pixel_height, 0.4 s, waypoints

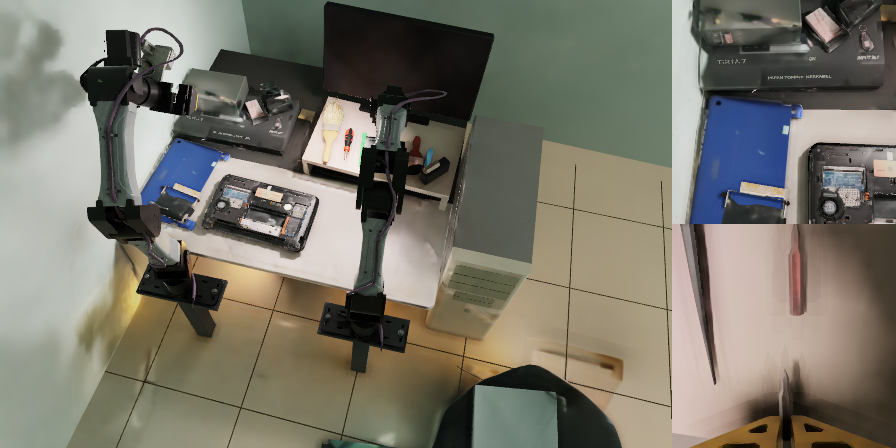R 121 1191 871, -2 100 5, 99 2 -11, 3. L -365 909 854, 16 78 60, 97 -2 -23, 94. Camera 1284, 0 86 51, 100 0 0

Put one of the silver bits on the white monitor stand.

R384166087504502498497 L168097375
